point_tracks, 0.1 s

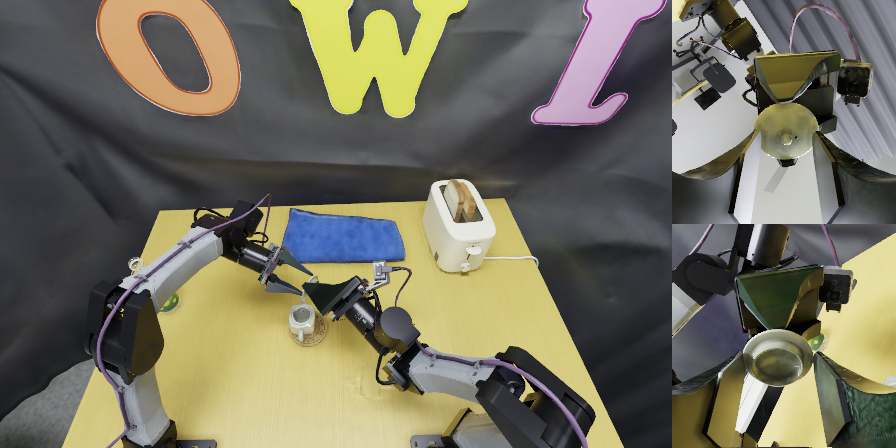R -45 133 736, -66 -67 34, 27 21 94, 54. L -71 125 749, 89 43 13, 43 -90 2, 42. Camera 885, -2 -65 -76
0: (353.4, 330.5, 0.696)
1: (308.8, 286.1, 0.701)
2: (320.2, 287.6, 0.771)
10: (251.5, 258.7, 0.734)
11: (309.1, 269.1, 0.749)
12: (296.7, 295.0, 0.748)

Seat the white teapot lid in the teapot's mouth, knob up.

0: (353.4, 330.5, 0.696)
1: (312.4, 286.4, 0.721)
2: (317.6, 287.1, 0.753)
10: (251.7, 258.7, 0.734)
11: (305.0, 278.1, 0.750)
12: (300.9, 286.4, 0.750)
